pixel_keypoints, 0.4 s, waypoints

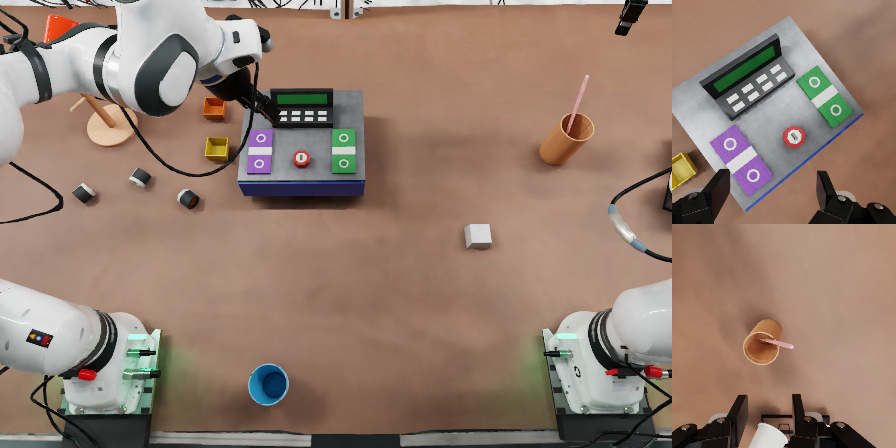R 555 -388 844, 15 48 87, 44 -82 37, 40. L -145 -220 865, 29 21 93, 78 52 -36, 74. Camera 1033, -1 -36 -93

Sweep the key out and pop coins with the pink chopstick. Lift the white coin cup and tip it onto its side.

R786150568775245551766213561 L472364578514415558490376561
